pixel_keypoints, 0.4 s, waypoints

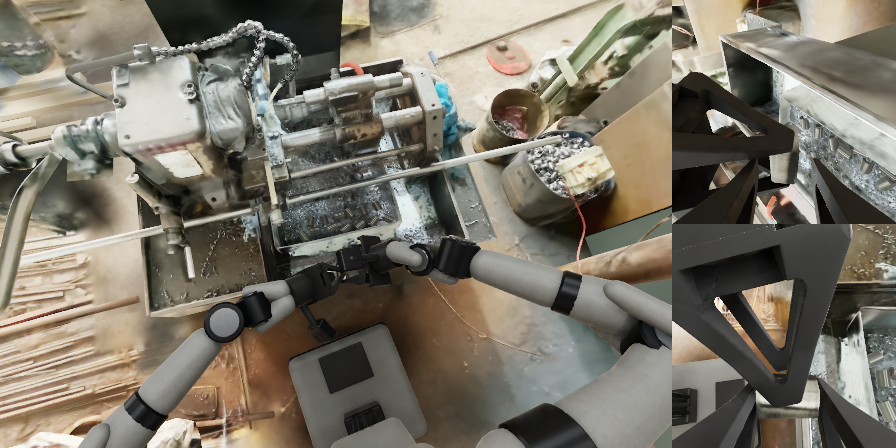R 16 103 749, -73 35 59, -22 -93 28, 35. L -1 107 741, 68 -19 71, -63 37 69, 33. Camera 986, 0 -28 -96

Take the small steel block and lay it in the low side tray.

R571533464529577481523550471 L440612464477588473495577466
